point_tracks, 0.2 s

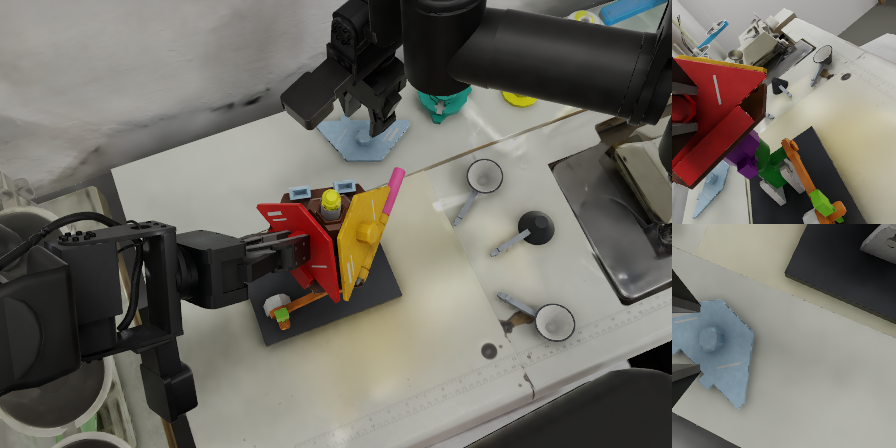R 41 -149 830, 0 38 93, -72 -64 27, 40. L -49 24 620, 72 -16 68, -70 -14 70, 22. Camera 799, 0 -35 -94
0: (369.7, 61.6, 0.719)
1: (381.4, 129.1, 0.822)
2: (349.9, 103.4, 0.838)
10: (184.9, 272.7, 0.539)
11: (275.4, 244.2, 0.635)
12: (301.6, 250.9, 0.606)

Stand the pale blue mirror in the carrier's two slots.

0: (370.1, 60.9, 0.719)
1: (382.3, 128.7, 0.822)
2: (350.0, 102.4, 0.838)
10: (185.1, 272.9, 0.539)
11: (282.2, 246.0, 0.627)
12: (294.6, 249.2, 0.613)
